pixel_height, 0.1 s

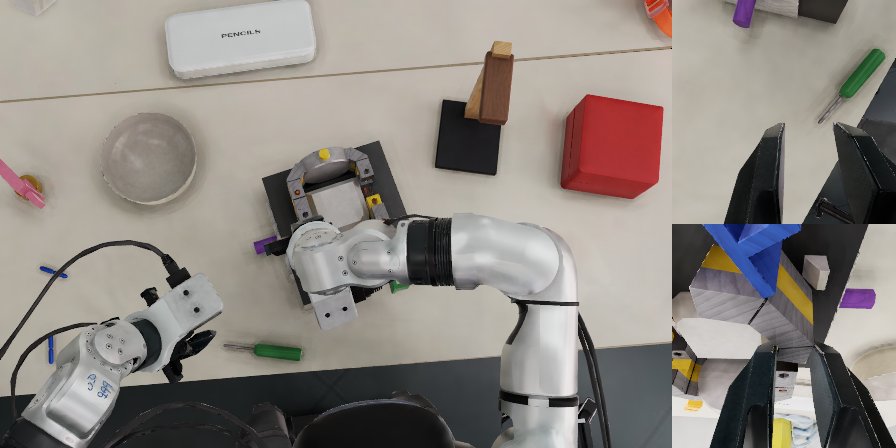R -32 838 192, -13 92 37, -95 0 -32, 17. L -153 823 87, 41 87 28, 57 0 -82, 28. Camera 938, 0 97 24, 100 0 0

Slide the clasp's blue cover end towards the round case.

R310234099501502500485 L202323115500500500501
